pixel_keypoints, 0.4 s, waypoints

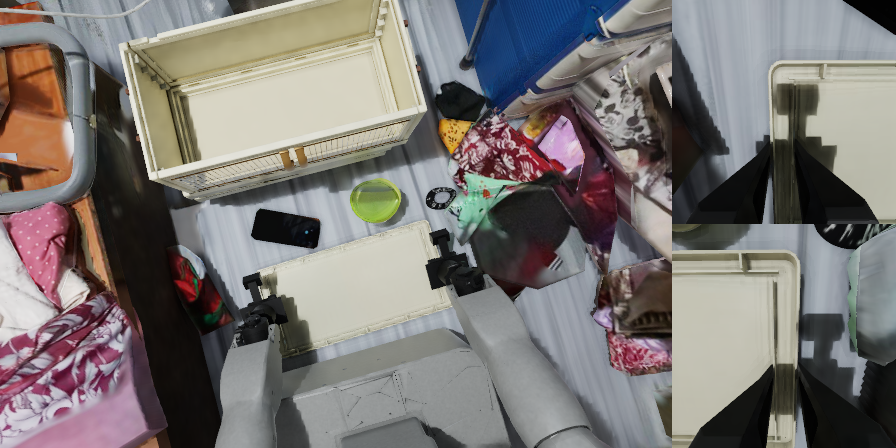R 266 102 1043, -8 -15 99, 96 -29 3, 27. L -178 210 1038, -5 -12 99, 96 -29 2, 27. Camera 1075, 0 -5 -100

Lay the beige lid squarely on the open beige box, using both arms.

R636588338609556354616552353 L413669332423624349415628349
